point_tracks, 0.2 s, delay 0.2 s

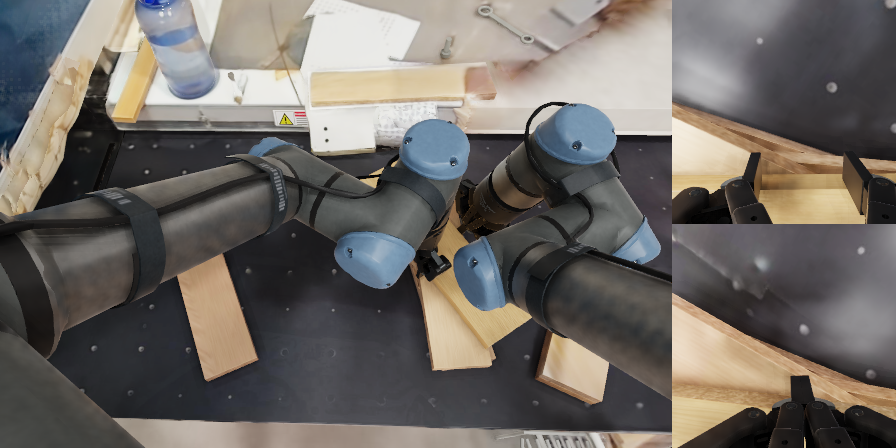R 229 8 770, -15 36 92, 52 82 -24, 0. L 131 60 746, 6 47 88, -52 -74 43, 57. Camera 752, -2 -49 -87
0: (497.1, 201.0, 0.660)
1: (460.4, 223.7, 0.773)
2: (467.2, 233.2, 0.768)
10: (418.8, 226.3, 0.641)
11: (398.6, 241.8, 0.763)
12: (425.1, 276.2, 0.730)

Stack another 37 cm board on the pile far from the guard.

0: (498.6, 195.9, 0.644)
1: (460.7, 220.2, 0.757)
2: (467.5, 229.6, 0.752)
10: (422.5, 219.3, 0.626)
11: (401.8, 235.8, 0.748)
12: (429.1, 270.9, 0.715)
